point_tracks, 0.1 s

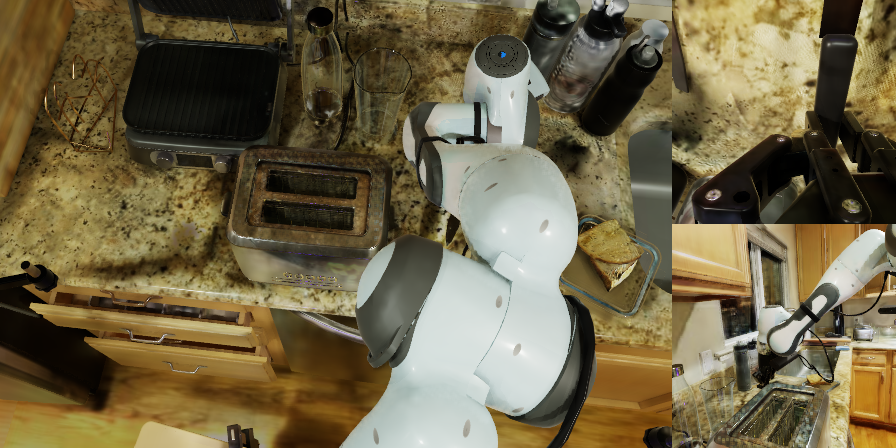R 270 -157 1129, 15 19 97, -94 -28 20, 21. Camera 1056, 0 -41 -91
0: (487.3, 115.8, 1.013)
1: (492.6, 142.1, 1.125)
2: (471.0, 136.6, 1.133)

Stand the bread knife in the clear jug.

0: (489.3, 105.6, 0.933)
1: (491.6, 136.3, 1.044)
2: (479.6, 134.4, 1.049)
